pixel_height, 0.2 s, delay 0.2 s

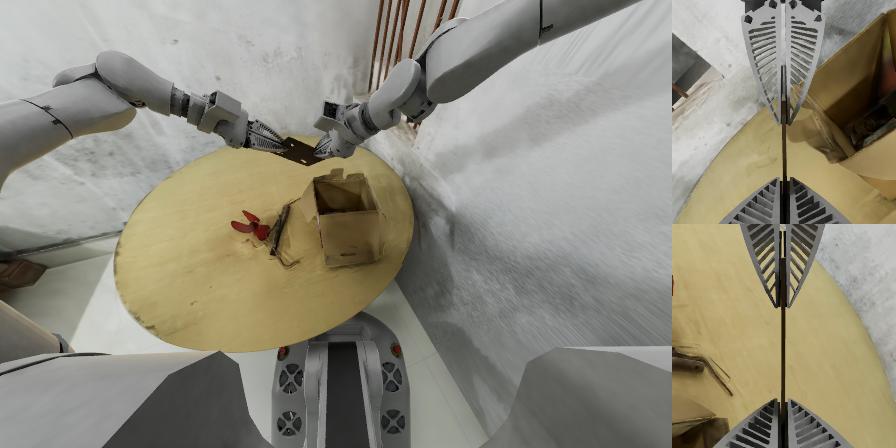R -59 313 566, -56 63 53, 10 -59 80, 3. L -161 294 566, 76 57 32, -11 59 -80, 3. Base. Head 0 50. Camera 598, 0 76 65, 100 -1 0

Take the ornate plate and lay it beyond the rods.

R317153283499500500497 L284148300500499500497 B500500500
